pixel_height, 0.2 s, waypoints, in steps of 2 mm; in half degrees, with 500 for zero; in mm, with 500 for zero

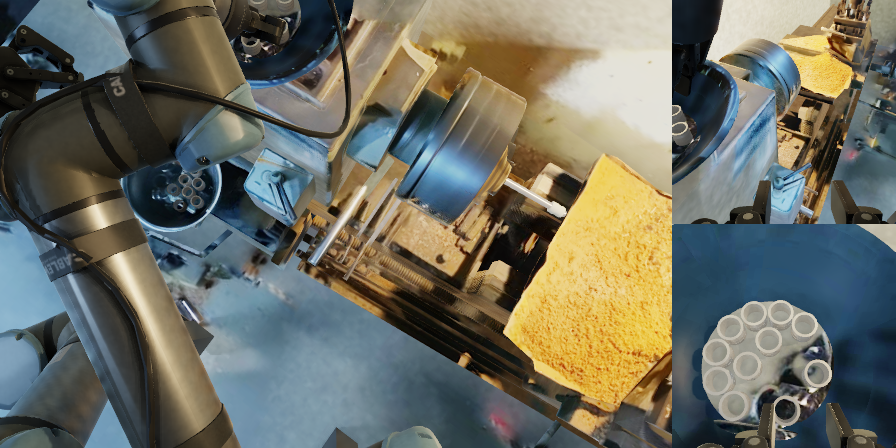R -111 607 367, 15 91 39, 93 0 -36, 37. L -275 566 229, 79 60 -8, -10 0 -99, 43. Camera 1876, 0 98 18, 100 0 0

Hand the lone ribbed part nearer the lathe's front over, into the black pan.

R248025629500500500500 L096114655500500500501
